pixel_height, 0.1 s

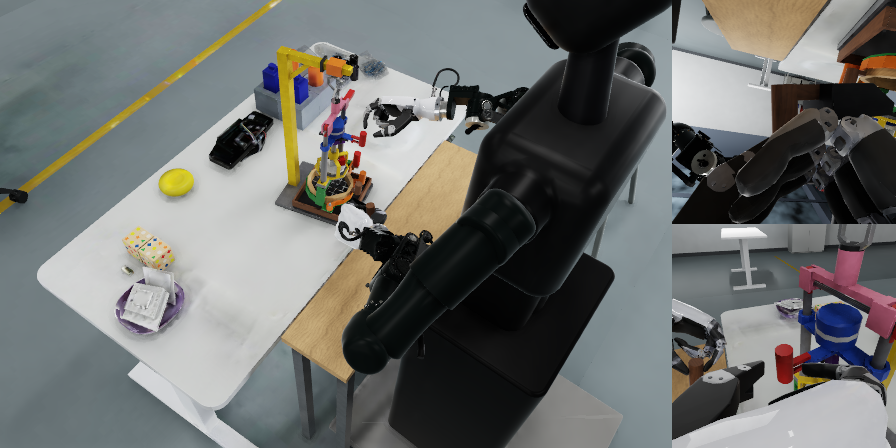R 83 887 984, -79 22 -58, -59 1 81, 30, tips -15 119 192, -16 175 200, -26 128 150, -48 134 143, -69 139 137. L 85 979 825, 47 24 85, -88 20 43, 19, tips 57 136 191, 60 178 200, 60 135 146, 80 139 136, 101 145 128. Camera 1143, 0 78 62, 100 0 0

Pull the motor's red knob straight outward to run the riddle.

R368131257500500501506i500499500 L372208164500500500481t500500500i500499500
